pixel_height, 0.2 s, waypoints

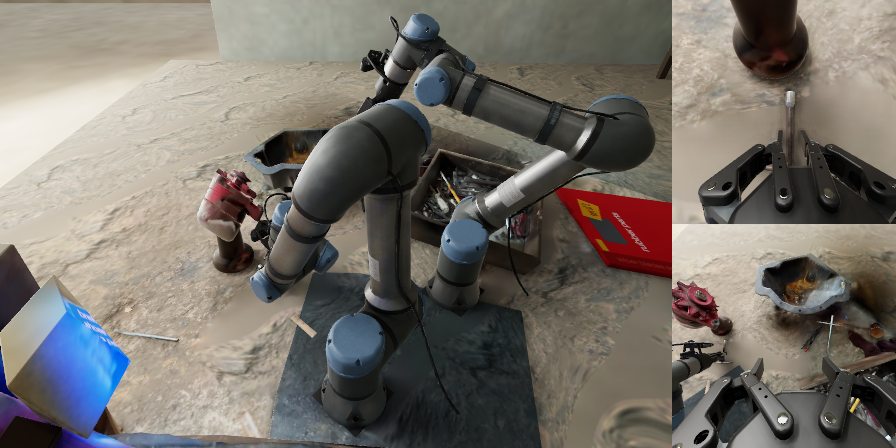R 94 483 1096, -35 88 31, 68 1 74, 88. L -194 870 851, -24 94 23, 69 0 72, 30. Camera 892, -1 62 79, 100 1 0

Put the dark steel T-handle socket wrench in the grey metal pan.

L275276020500500500491
